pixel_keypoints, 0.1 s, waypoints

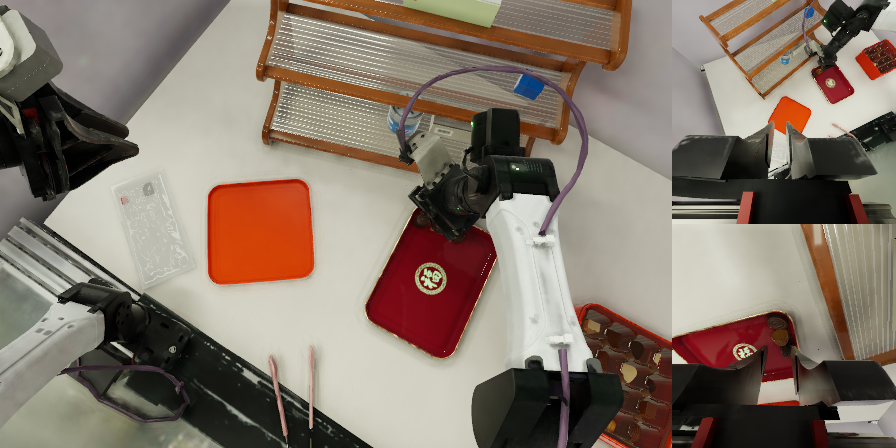R 183 -11 735, -26 4 96, 68 -70 21, 36. L -214 -85 427, 72 -34 60, 56 79 -23, 20. Camera 762, 1 -27 -96

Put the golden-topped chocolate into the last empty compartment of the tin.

R649482495595508493616470496 L142423496294394499278354496
